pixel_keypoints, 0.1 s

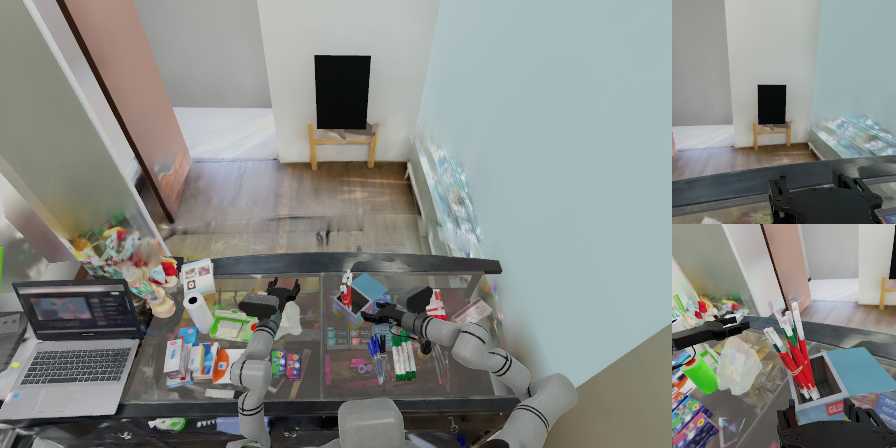R 109 259 1064, -61 -2 79, 76 -27 59, 61. L -157 183 1109, 14 -49 86, 99 9 -11, 62. Camera 1091, 0 -68 -73

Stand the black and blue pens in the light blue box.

R564642491525642497548626498
